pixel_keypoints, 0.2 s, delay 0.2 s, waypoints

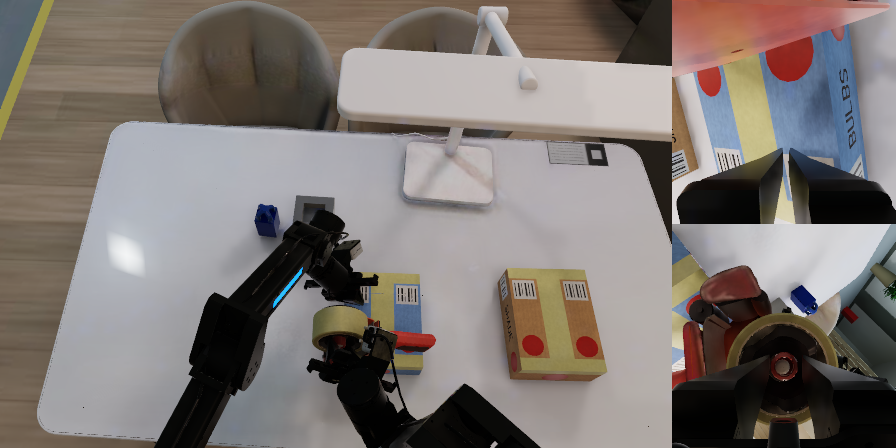R 5 215 916, -31 -45 84, -79 -38 -49, 23. L 48 159 1074, 55 56 62, -79 10 61, 0. Camera 1104, -1 -49 -87

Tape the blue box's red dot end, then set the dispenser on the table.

R526757502506686495498681508 L491573502519616502527616502
